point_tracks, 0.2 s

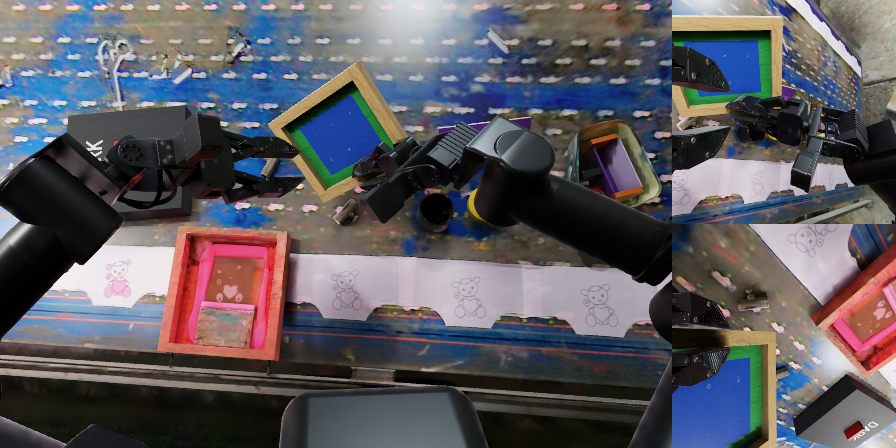R 52 -87 913, -46 3 89, -56 -79 -26, 20. L -67 -88 761, 81 -6 59, 18 97 -15, 38. Camera 1015, -8 -29 -95
0: (400.5, 169.2, 0.806)
1: (369.6, 186.3, 0.918)
2: (357.9, 169.1, 0.908)
10: (220.5, 166.8, 0.690)
11: (296.2, 185.4, 0.756)
12: (289.9, 149.8, 0.765)

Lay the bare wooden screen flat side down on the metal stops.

0: (388.6, 174.4, 0.831)
1: (351.0, 188.7, 0.933)
2: (346.8, 179.2, 0.929)
10: (220.5, 167.0, 0.690)
11: (296.2, 185.8, 0.756)
12: (289.9, 149.8, 0.765)
